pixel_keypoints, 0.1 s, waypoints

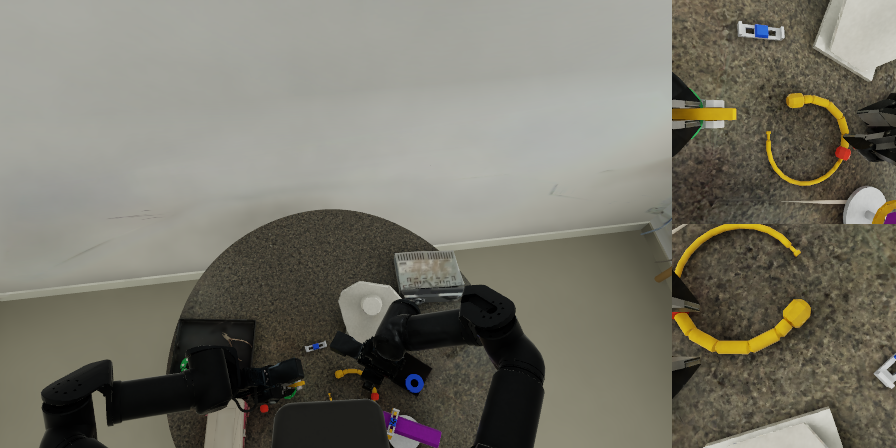R 98 421 1290, -5 54 84, 47 -73 50, 35. L -126 422 1233, 45 33 83, 22 86 -46, 9. Camera 1388, 1 -48 -88

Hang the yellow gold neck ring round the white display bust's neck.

R540712501531742502539719499 L425738500453748502451737498
